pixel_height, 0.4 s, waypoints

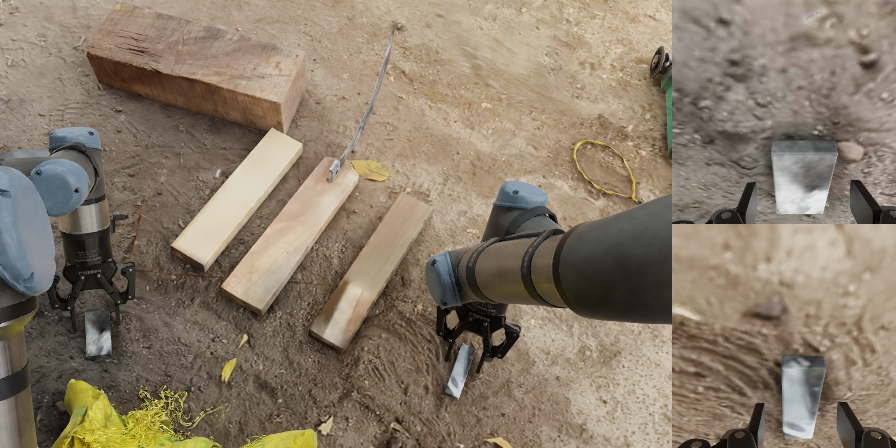R 293 1135 460, -16 83 -53, 91 -8 -40, 52. L -325 1120 504, 6 77 -63, 97 11 22, 66. Camera 1160, 6 84 54, 100 -7 0

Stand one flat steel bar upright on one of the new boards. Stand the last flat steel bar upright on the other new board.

R463363018500500500499 L097326034499500500501
